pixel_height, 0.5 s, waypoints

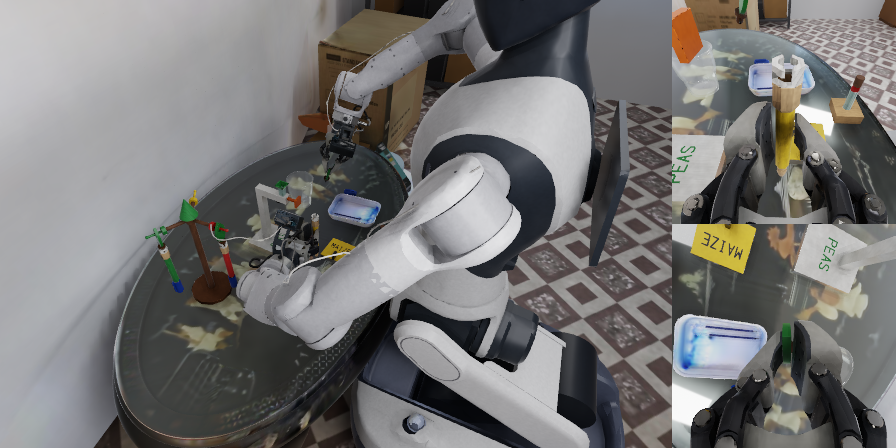R -22 743 1001, -30 85 -44, -95 -26 15, 6. L -59 803 816, 47 5 88, 88 -6 -47, 15. Camera 958, 0 69 72, 100 0 0

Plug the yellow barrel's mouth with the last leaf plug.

R319184271459521492494 L314231155500500500485
